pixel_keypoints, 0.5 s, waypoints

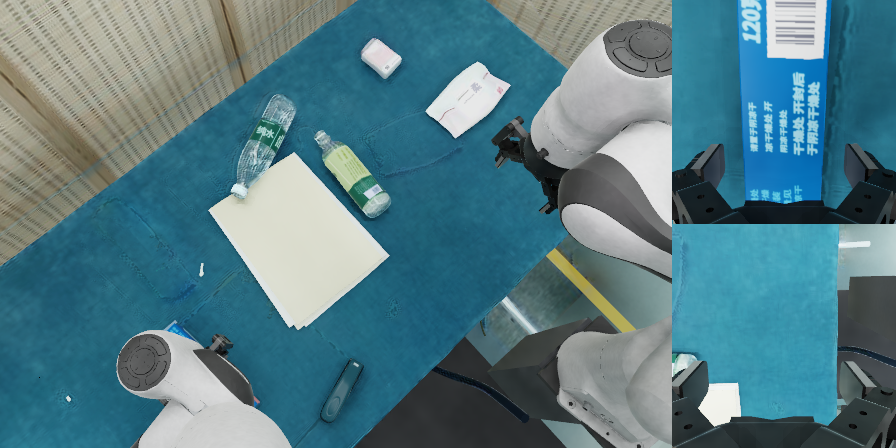R 277 -59 791, 0 30 95, 62 75 -24, 85. L -236 268 966, 0 30 95, -66 71 -23, 80. Camera 1040, 0 -30 -95

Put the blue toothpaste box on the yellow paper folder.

L354716509363732516378708500
